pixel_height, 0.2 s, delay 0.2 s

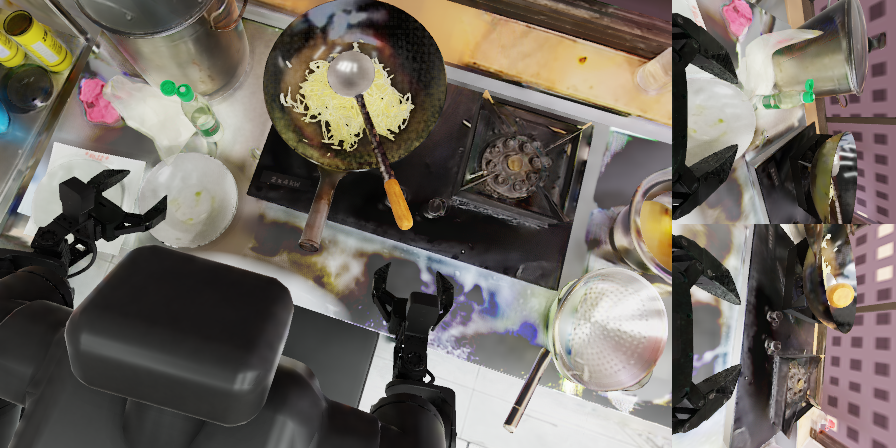R 161 921 86, 16 58 80, 98 -2 -19, 95. L -389 922 262, 43 58 69, 84 2 -54, 95. Camera 1114, 0 98 18, 100 0 0

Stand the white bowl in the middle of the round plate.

L154191183506511518484
